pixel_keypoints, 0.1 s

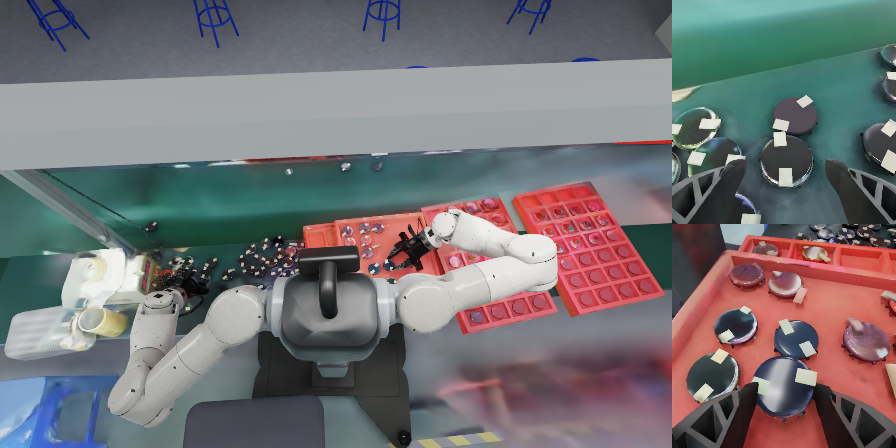R 202 142 1226, -66 55 51, -35 -83 44, 39. L -501 193 1274, 16 -28 95, 97 20 -10, 57. Camera 1253, 0 -46 -89

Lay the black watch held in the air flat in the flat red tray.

R583535503557563510555557496 L348600504374580504358574503
